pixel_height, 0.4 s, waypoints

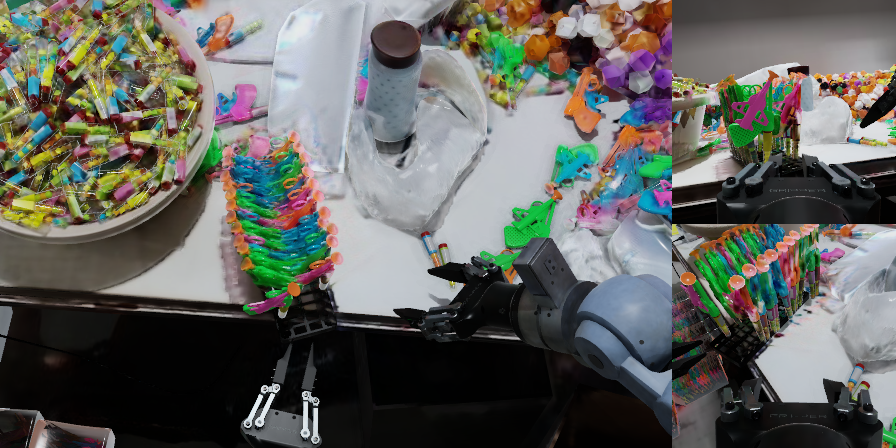R 95 1039 444, -62 68 40, 62 10 78, 67. L -41 1057 379, 20 -3 98, 97 10 -20, 22. Camera 1093, 0 89 46, 100 0 0

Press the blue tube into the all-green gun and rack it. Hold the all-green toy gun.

R459270064485538487501 L355309066454523500501
